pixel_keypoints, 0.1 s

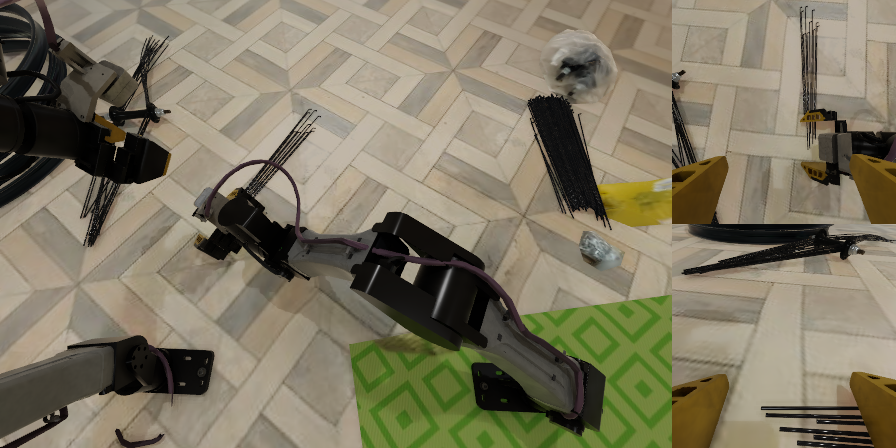R -258 -13 598, -79 -28 55, 49 -83 29, 94. L -298 -117 416, 28 -11 95, 88 44 -21, 93. Camera 553, -1 -40 -91

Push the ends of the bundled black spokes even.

R422508517371519519405453519 L200360500334407499278364501
